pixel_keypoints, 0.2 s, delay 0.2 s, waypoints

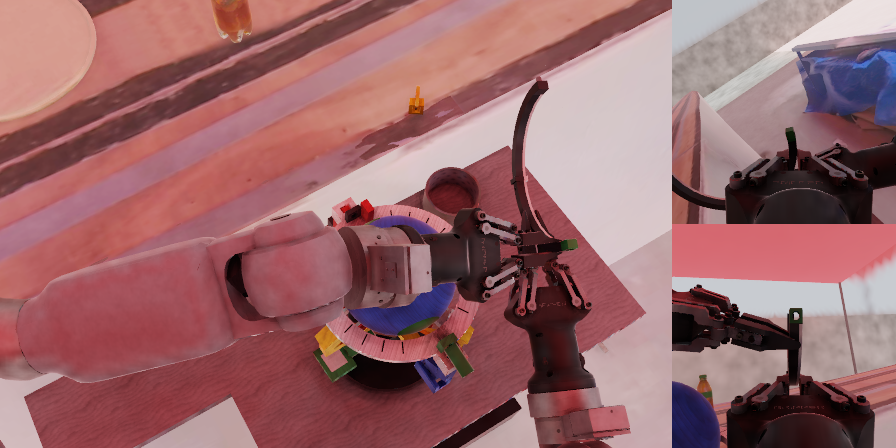R 222 -5 802, -11 -97 24, 98 -6 17, 12. L 229 24 742, 90 -6 42, 6 100 1, 11. Camera 882, 0 -46 -89

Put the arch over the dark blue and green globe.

R713651490682495494697494493 L599550485697567486695505486
